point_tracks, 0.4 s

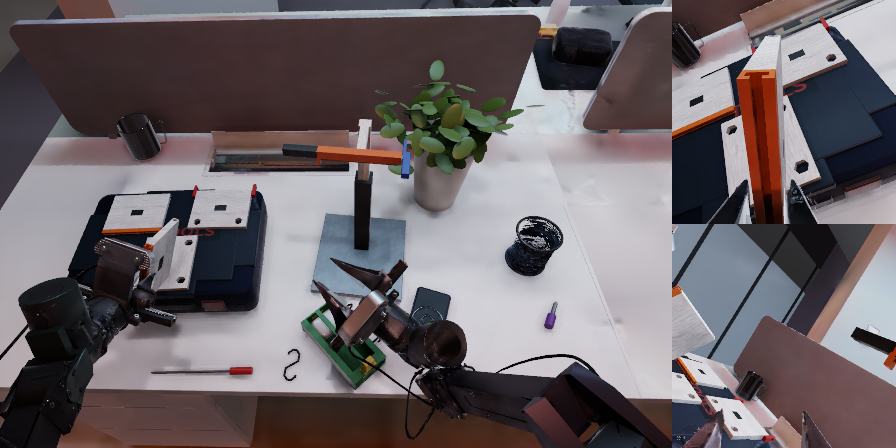R -11 75 653, -78 -62 5, 62 -78 -9, 36. L -307 85 698, 10 -41 90, 94 33 5, 11. Camera 815, -3 -61 -79
0: (391.3, 324.7, 0.647)
1: (317.2, 288.3, 0.656)
2: (340.0, 259.9, 0.651)
10: (101.0, 322.9, 0.590)
11: (154.3, 279.7, 0.699)
12: (135.7, 273.5, 0.698)

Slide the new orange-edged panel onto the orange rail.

0: (377.4, 329.1, 0.636)
1: (306.6, 283.8, 0.638)
2: (333.5, 257.5, 0.633)
10: (115.7, 300.8, 0.559)
11: (169.5, 260.8, 0.668)
12: (157.4, 259.9, 0.671)
